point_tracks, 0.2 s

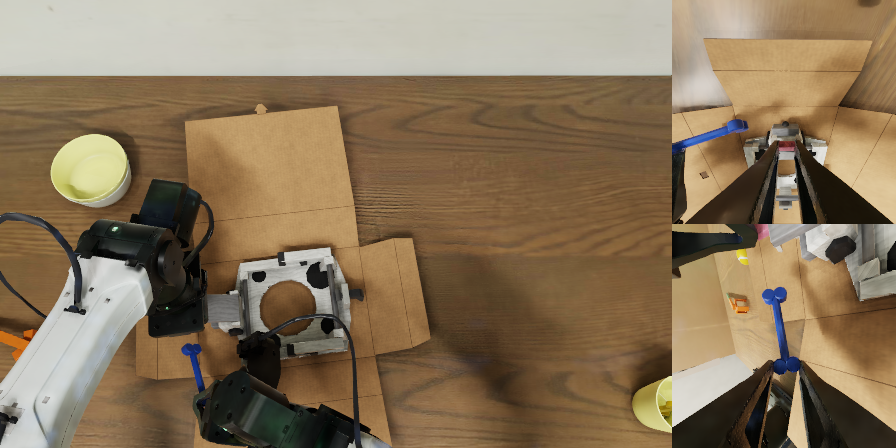R -167 238 699, -72 7 69, 67 35 66, 27. L -199 115 739, -1 36 93, -14 -93 35, 17. Camera 818, 0 -37 -93
0: (266.2, 421.5, 0.616)
1: (193.9, 402.3, 0.683)
2: (223.6, 406.7, 0.715)
10: (168.8, 285.1, 0.627)
11: (192.6, 293.6, 0.746)
12: (193.7, 320.0, 0.733)

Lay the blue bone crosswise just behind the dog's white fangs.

0: (258.4, 392.5, 0.628)
1: (194.8, 380.3, 0.702)
2: (206.9, 383.1, 0.715)
10: (168.7, 285.0, 0.627)
11: (192.9, 299.6, 0.743)
12: (193.5, 313.6, 0.736)
